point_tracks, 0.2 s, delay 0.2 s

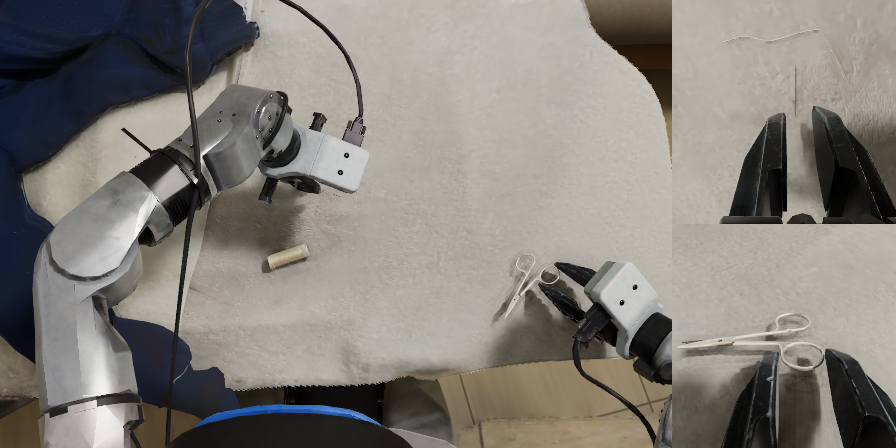R 247 62 647, -57 -44 70, 68 -72 11, 24. L -24 -52 701, 33 29 90, -33 93 -17, 12. Camera 710, 0 -25 -97
0: (656.9, 340.4, 0.564)
1: (542.3, 293.4, 0.645)
2: (567.3, 264.9, 0.650)
10: (274.3, 140.5, 0.593)
11: (311.8, 193.6, 0.698)
12: (320.7, 169.6, 0.704)

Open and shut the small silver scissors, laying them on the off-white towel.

0: (652.3, 342.5, 0.571)
1: (540.7, 294.6, 0.652)
2: (562.4, 269.7, 0.657)
10: (275.1, 142.0, 0.597)
11: (311.8, 193.6, 0.702)
12: (320.5, 170.5, 0.708)
